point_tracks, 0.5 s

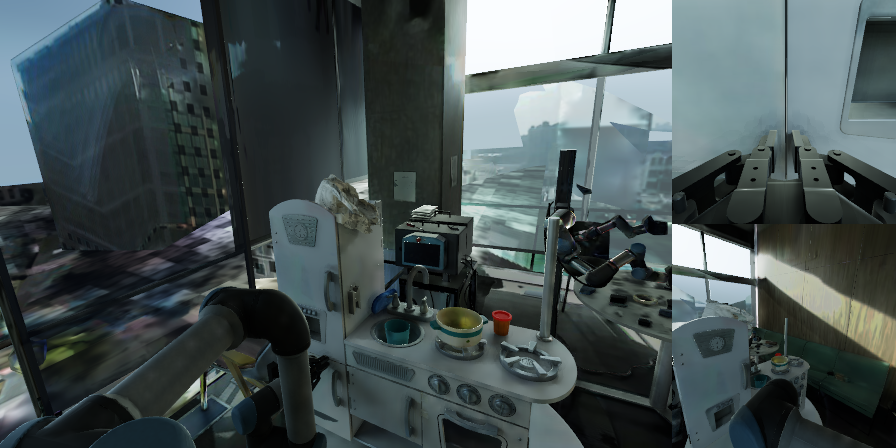R -41 443 1049, 71 -22 67, -7 -97 -24, 15. Camera 585, -7 -97 -24
0: (293.3, 383.5, 0.969)
1: (323.7, 367.6, 1.053)
2: (322.8, 358.2, 1.045)

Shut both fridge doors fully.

0: (287.5, 382.8, 0.946)
1: (319.5, 373.4, 1.037)
2: (317.3, 350.1, 1.017)
